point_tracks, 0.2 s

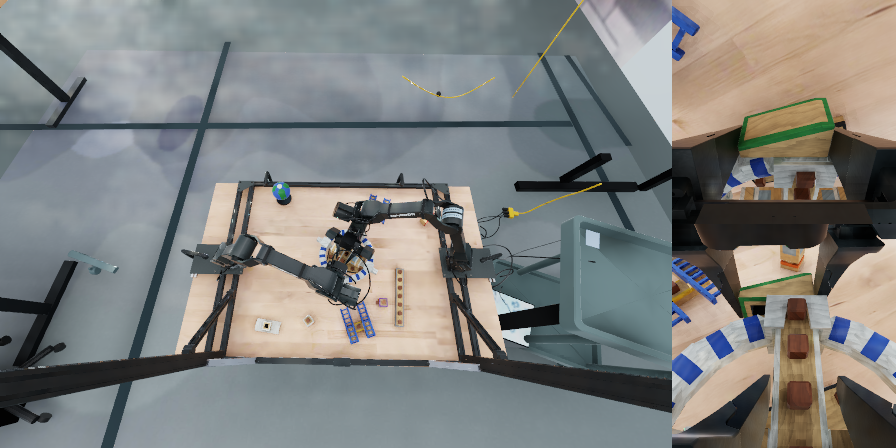R 24 132 966, -39 86 32, -86 -47 21, 37. L -6 225 959, 13 17 98, -87 -46 19, 63. Camera 1046, 0 -41 -91
0: (355.6, 231.8, 0.927)
1: (349.0, 262.7, 0.960)
2: (336.0, 255.2, 0.972)
10: (329.5, 286.1, 0.842)
11: (324.8, 278.5, 0.967)
12: (344.1, 289.6, 0.951)

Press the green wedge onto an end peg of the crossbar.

0: (357.3, 227.9, 0.913)
1: (350.6, 259.4, 0.946)
2: (337.4, 251.8, 0.958)
10: (329.5, 286.1, 0.842)
11: (329.5, 281.2, 0.963)
12: (339.3, 286.8, 0.955)
